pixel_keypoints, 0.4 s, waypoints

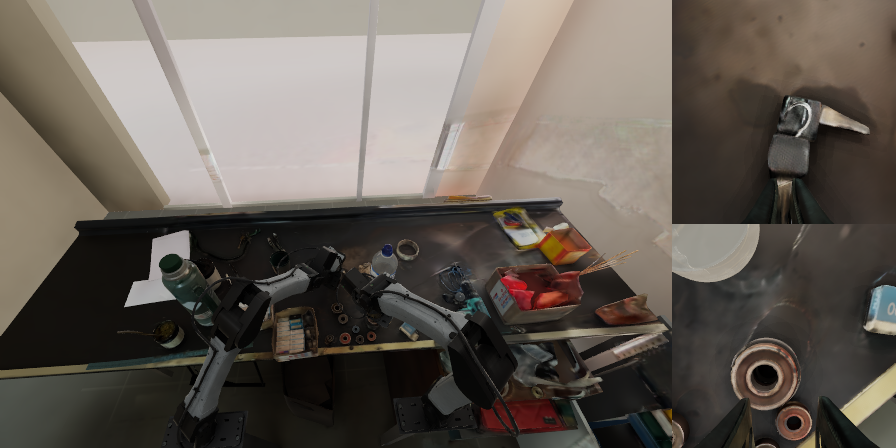R 134 277 833, 23 42 88, 81 42 -41, 31. L -10 200 1024, 31 16 94, 85 39 -35, 8. Camera 907, 0 -68 -74

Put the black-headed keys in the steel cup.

R539623499535624500549638500 L482565465495568471492565467
